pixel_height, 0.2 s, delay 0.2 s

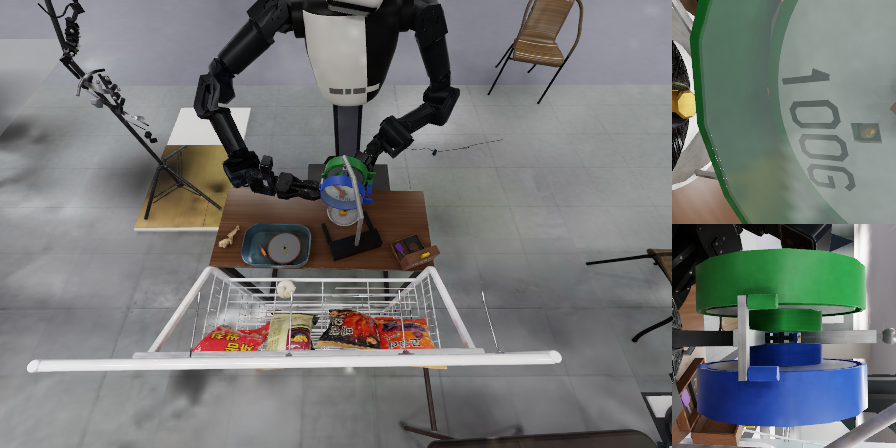R -48 779 527, 99 5 -16, -16 -1 -99, 11. L 27 878 522, -46 51 -73, -84 -1 53, 18. Camera 953, 0 89 46, 100 0 0

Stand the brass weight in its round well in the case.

R323192174500500500489 L353191112499490500482
